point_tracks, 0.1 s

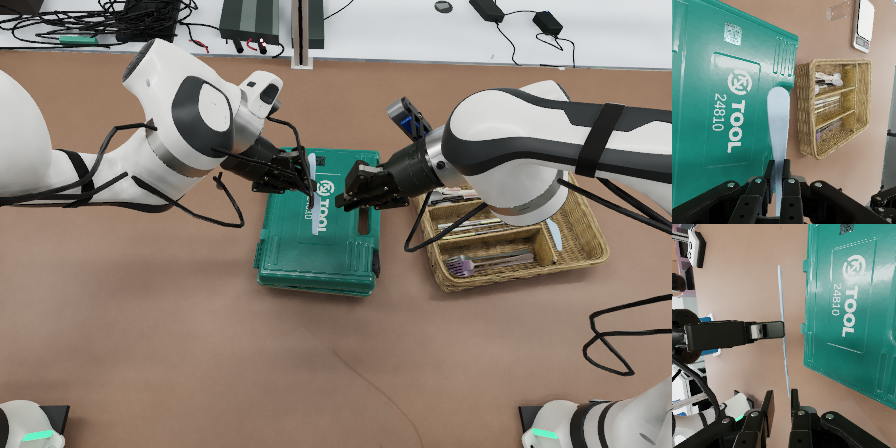R 17 -36 710, -74 32 58, 67 32 67, 20. L -50 -68 777, 66 31 68, 75 -36 -56, 12. Camera 903, 6 -45 -89
0: (406.4, 174.3, 0.640)
1: (338.1, 198.1, 0.697)
2: (353.7, 206.6, 0.724)
10: (256.8, 159.2, 0.695)
11: (314.8, 183.1, 0.768)
12: (302.5, 190.2, 0.786)

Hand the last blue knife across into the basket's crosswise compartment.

0: (391.9, 175.5, 0.661)
1: (325.9, 197.3, 0.717)
2: (343.0, 206.6, 0.747)
10: (256.8, 159.2, 0.695)
11: (312.4, 184.4, 0.771)
12: (304.7, 188.9, 0.782)
